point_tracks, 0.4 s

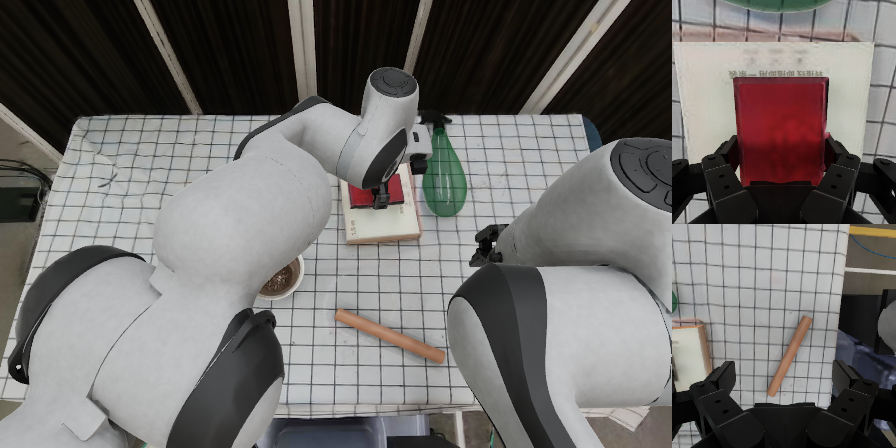R 210 100 540, 0 41 91, 4 91 -41, 85. L 88 -77 847, 1 39 92, 9 91 -39, 69. Camera 838, 1 -38 -93
0: (521.3, 269.5, 0.430)
1: (476.1, 259.4, 0.561)
2: (491.0, 332.3, 0.518)
10: (380.3, 160.3, 0.737)
11: (378.1, 207.6, 0.830)
12: (372.7, 172.7, 0.865)

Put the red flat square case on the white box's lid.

10: (384.4, 162.2, 0.749)
11: (379.0, 199.8, 0.850)
12: (376.0, 180.9, 0.869)
